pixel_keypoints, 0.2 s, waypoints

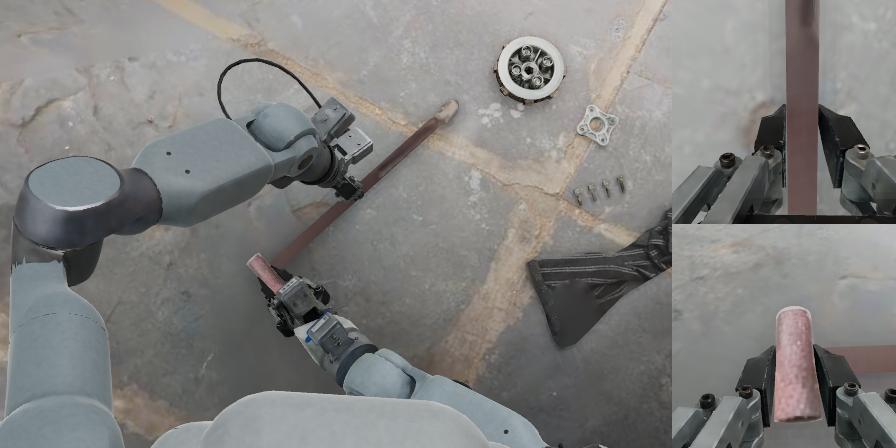R -107 81 1420, -56 -48 68, 74 -66 14, 26. L 33 -53 1468, 36 20 91, 65 64 -40, 20. Camera 1442, 0 -20 -98

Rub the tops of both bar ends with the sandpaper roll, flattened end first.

R479634504435578505444565503 L492425502522458505514447499
